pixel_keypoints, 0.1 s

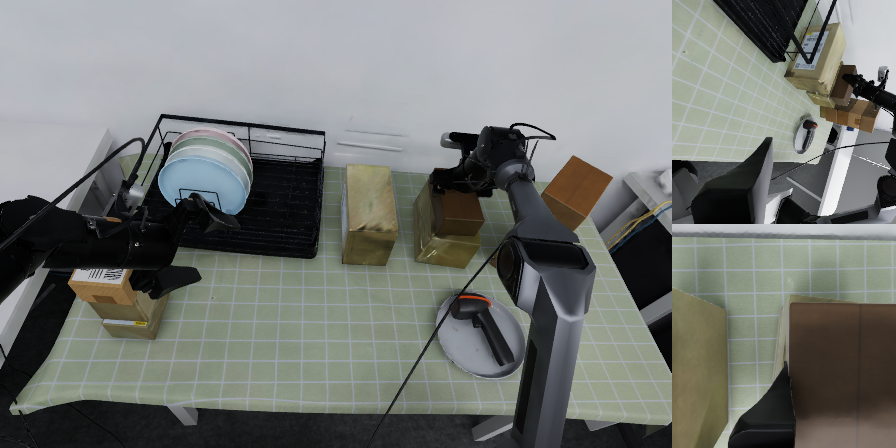R 261 -69 889, -10 30 95, 99 7 9, 78. L -176 35 560, 57 10 82, 62 -71 -35, 99. Camera 765, 11 -61 -79

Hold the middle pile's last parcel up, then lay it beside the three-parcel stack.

R640421500604455501629458497 L315523531419476506386581506
